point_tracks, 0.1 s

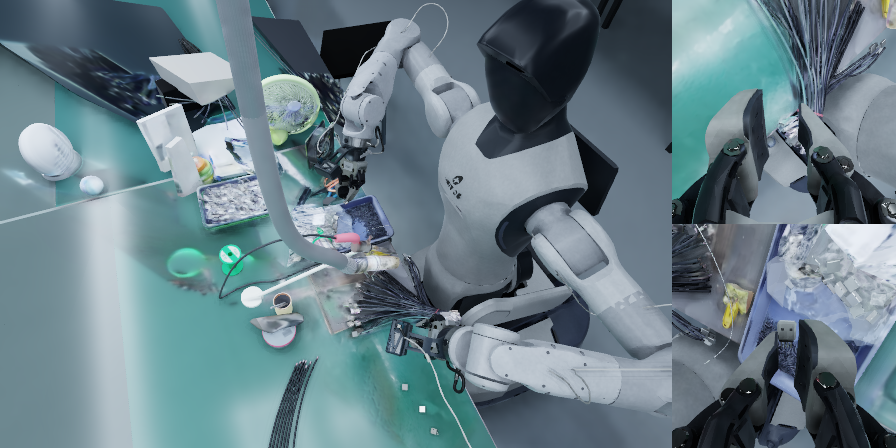R 33 -72 1262, -15 92 36, -63 -37 68, 10. L 184 239 1019, -36 4 93, 22 -97 13, 20. Camera 1121, 0 -58 -81
0: (355.1, 155.5, 1.219)
1: (351.5, 199.8, 1.251)
2: (344.4, 196.2, 1.272)
10: (450.5, 342.5, 0.907)
11: (420.4, 322.8, 1.021)
12: (416.9, 340.6, 1.016)

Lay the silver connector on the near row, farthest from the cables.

0: (356.6, 148.9, 1.189)
1: (356.9, 195.4, 1.201)
2: (351.8, 194.6, 1.216)
10: (455.7, 331.8, 0.888)
11: (424.0, 302.3, 0.996)
12: (419.0, 319.2, 0.998)
